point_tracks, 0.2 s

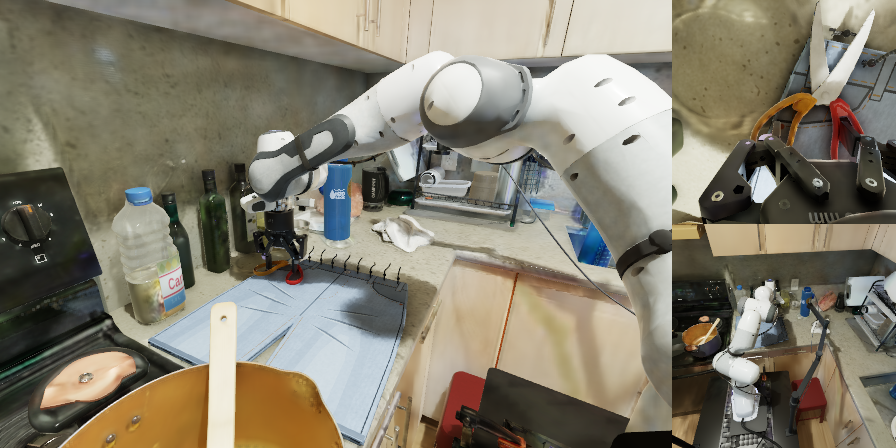R -144 115 858, -1 94 34, 96 10 -25, 69. Camera 432, 1 -94 -34
0: (279.6, 225.0, 0.817)
1: (266.6, 265.2, 0.870)
2: (297.4, 269.8, 0.847)

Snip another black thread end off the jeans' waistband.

0: (279.2, 224.4, 0.813)
1: (271.0, 265.6, 0.862)
2: (292.0, 268.8, 0.846)
